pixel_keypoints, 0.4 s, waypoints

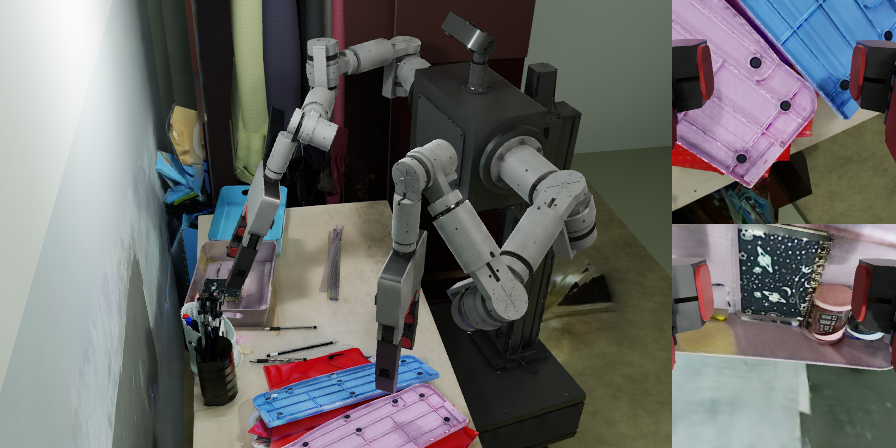R -266 115 1914, -38 79 49, 10 56 -82, 106. L 123 285 1512, 0 82 58, 40 -53 75, 106. Camera 1261, 0 -83 -56

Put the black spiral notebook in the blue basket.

R409521506396553506396597506 L562642500569676500549737500
